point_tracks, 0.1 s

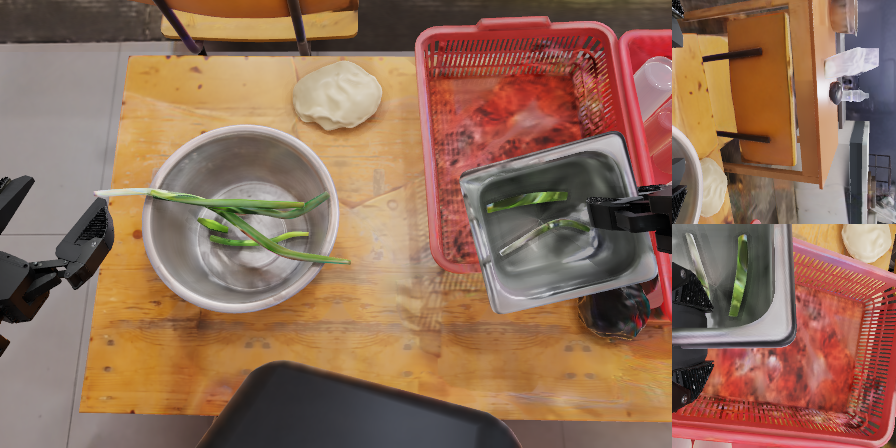R 313 -23 634, -11 -11 99, 97 -24 8, 12. L -302 -47 638, 30 -79 53, 95 28 -13, 82. Camera 852, -2 -29 -96
0: (691.3, 213.4, 0.516)
1: (599.9, 207.0, 0.633)
2: (625.8, 200.3, 0.635)
10: (5.9, 270.9, 0.575)
11: (111.3, 194.8, 0.632)
12: (30.9, 170.6, 0.645)

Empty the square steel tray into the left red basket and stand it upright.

0: (691.6, 181.9, 0.519)
1: (607.9, 174.2, 0.637)
2: (624.4, 169.2, 0.637)
